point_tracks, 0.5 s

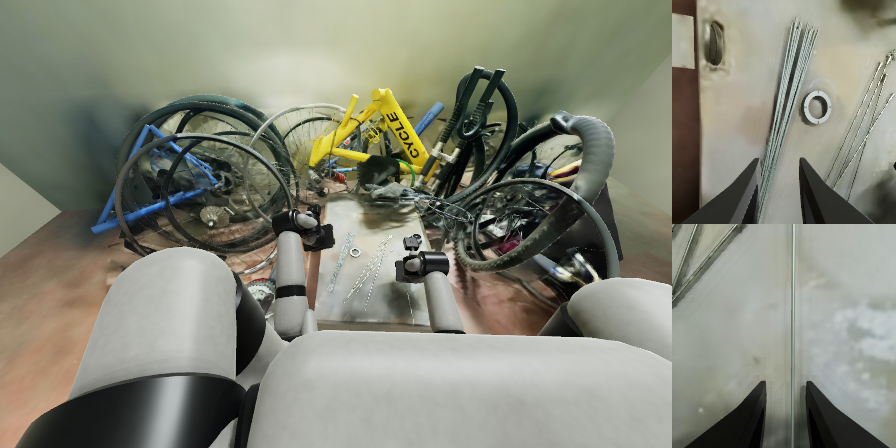R 239 176 747, 0 32 95, 100 4 -1, 24. L -23 65 724, 38 27 88, 91 -27 -31, 23. Base. Camera 935, 0 -69 -72
0: (416.2, 270.2, 0.634)
1: (397.8, 273.8, 0.748)
2: (410.2, 274.3, 0.747)
10: (312.4, 235.3, 0.618)
11: (335.2, 241.6, 0.717)
12: (323.7, 244.7, 0.731)
base: (0.000, 0.000, 0.000)

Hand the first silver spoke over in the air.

0: (415.2, 270.7, 0.637)
1: (396.9, 274.1, 0.751)
2: (409.4, 274.6, 0.750)
